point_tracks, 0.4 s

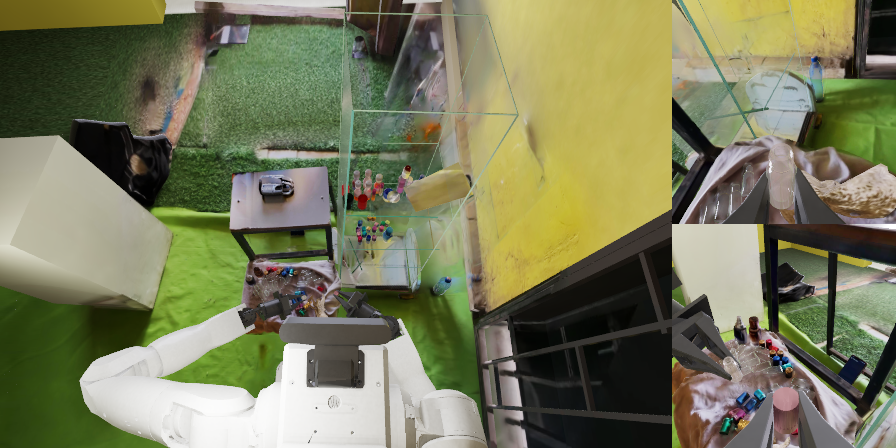R 6 242 1307, -79 -43 44, 59 -74 32, 14. L -123 270 1385, 87 -22 44, 32 93 -17, 14. Camera 1524, -1 -41 -91
0: (366.5, 313.4, 1.254)
1: (334.8, 298.6, 1.301)
2: (340.7, 290.6, 1.312)
10: (270.9, 308.8, 1.333)
11: (303.6, 303.0, 1.382)
12: (300.7, 293.8, 1.388)

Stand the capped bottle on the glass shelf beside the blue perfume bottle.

0: (365.1, 313.7, 1.261)
1: (334.9, 297.3, 1.311)
2: (338.3, 292.7, 1.317)
10: (282.0, 311.3, 1.334)
11: (312.8, 298.7, 1.381)
12: (310.2, 293.9, 1.387)
